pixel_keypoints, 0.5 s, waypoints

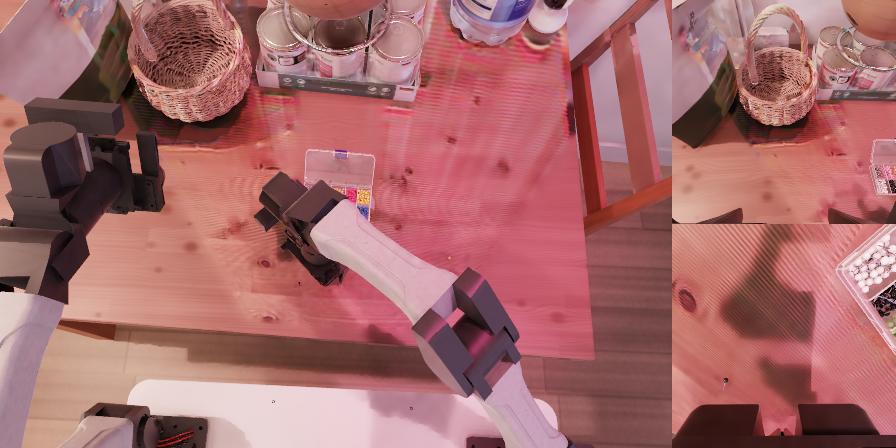R 2 96 923, -1 33 94, 73 -64 24, 2. L -273 -64 729, 6 -55 83, 100 8 -2, 74. Camera 933, 1 -31 -95

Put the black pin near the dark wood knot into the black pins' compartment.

R519462465492507462501506463 L260502500333433500264424500
